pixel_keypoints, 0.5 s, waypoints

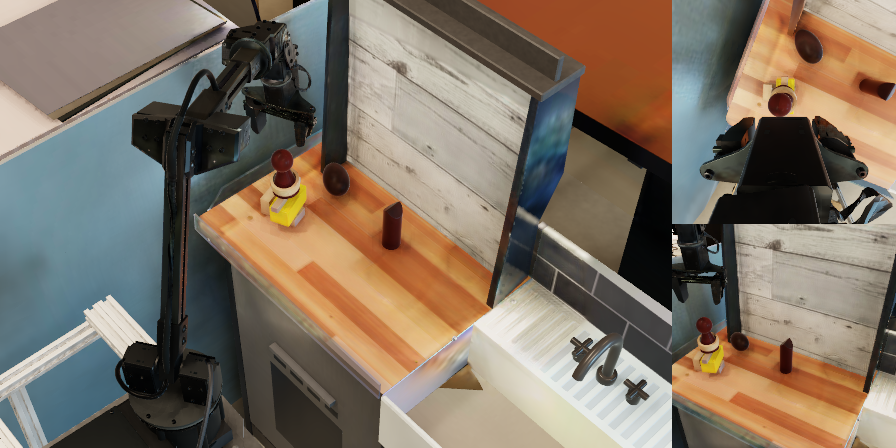R -71 -126 1342, 4 59 81, 91 30 -27, 55. Camera 1088, 0 -67 -74

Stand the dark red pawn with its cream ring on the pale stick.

done
